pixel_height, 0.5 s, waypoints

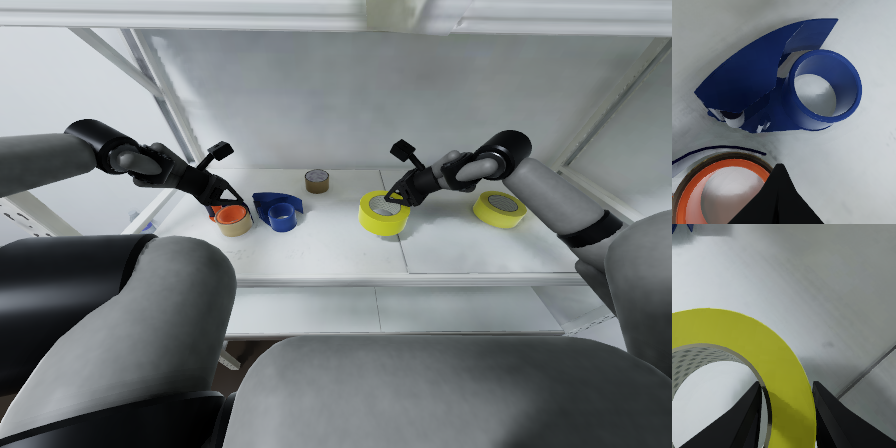R 152 340 452, -55 72 43, 62 1 78, 29. L -246 343 429, 55 76 35, 69 -18 -70, 0. Base. Camera 445, 1 70 71, 100 -1 0

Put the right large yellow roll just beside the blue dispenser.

R368198097501487500486 L238201102 B500500500
